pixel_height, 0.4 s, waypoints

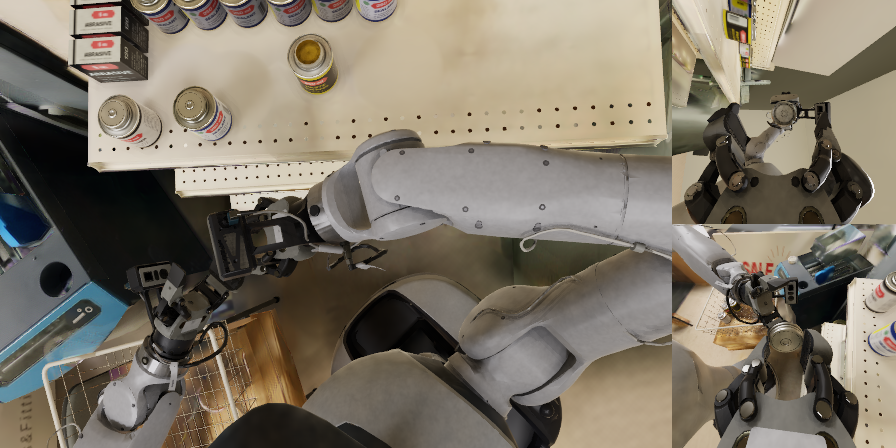R -202 578 -4, -85 44 -28, -28 8 96, 43. L -258 606 -23, 50 -25 83, -35 -93 -7, 94. Camera 715, -13 99 5, 99 13 0

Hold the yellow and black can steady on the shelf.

R261247140506502488457 L224228103508490551501
